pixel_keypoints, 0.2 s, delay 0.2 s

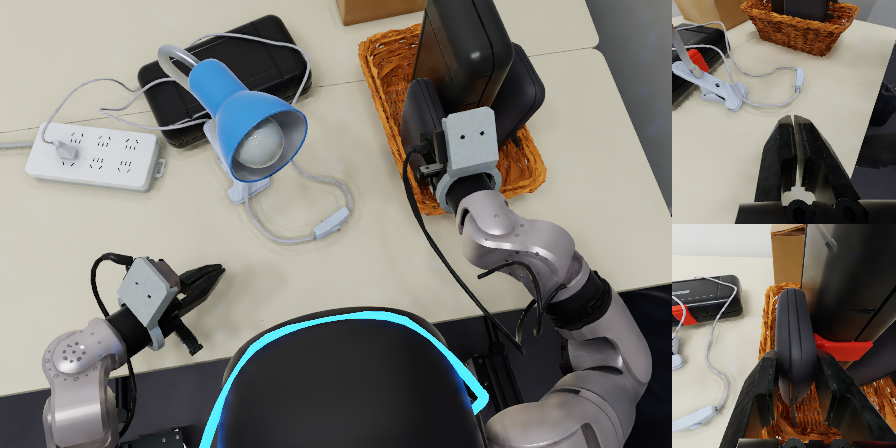R 125 -107 614, -19 -71 68, 97 -22 5, 27. L -144 58 596, 65 -48 59, 71 66 -25, 4. Camera 689, 0 -33 -94

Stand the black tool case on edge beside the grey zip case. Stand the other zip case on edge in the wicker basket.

R636469500576378499624363500 L290663500386581501375565499
